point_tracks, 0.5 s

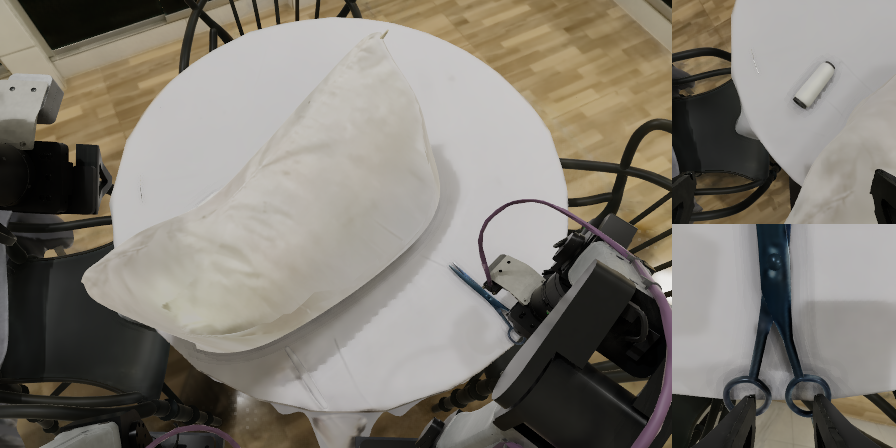R 300 155 759, 1 44 90, 72 -62 30, 29. L -302 -49 532, 2 -5 100, 100 5 -1, 90. Camera 771, 0 -45 -89
0: (558.7, 299.6, 0.651)
1: (518.0, 333.6, 0.752)
2: (536.9, 312.0, 0.767)
10: (-21.7, 173.6, 0.412)
11: (110.3, 181.3, 0.531)
12: (11.3, 176.7, 0.532)

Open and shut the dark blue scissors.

0: (558.6, 300.7, 0.651)
1: (517.7, 335.0, 0.751)
2: (536.6, 313.5, 0.766)
